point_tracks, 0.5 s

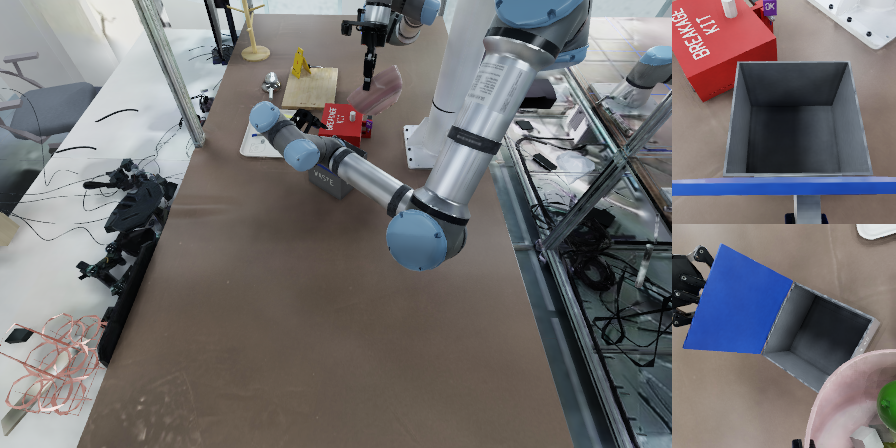R 97 -438 1115, -12 88 46, 17 -44 88, 5. L -78 -205 1149, 32 20 93, 77 51 -38, 15. Camera 1005, 0 -58 -81
0: (372.8, 43.9, 1.060)
1: (366.2, 86.5, 1.104)
2: (367.0, 85.8, 1.126)
10: (296.4, 146.9, 1.038)
11: (316.1, 163.9, 1.143)
12: (308.1, 159.1, 1.156)

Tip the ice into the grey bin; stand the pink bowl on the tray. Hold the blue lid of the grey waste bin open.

0: (371.2, 51.4, 1.051)
1: (365.7, 94.0, 1.091)
2: (366.0, 93.6, 1.109)
10: (296.4, 146.9, 1.038)
11: (314.4, 162.8, 1.146)
12: (309.8, 160.1, 1.153)
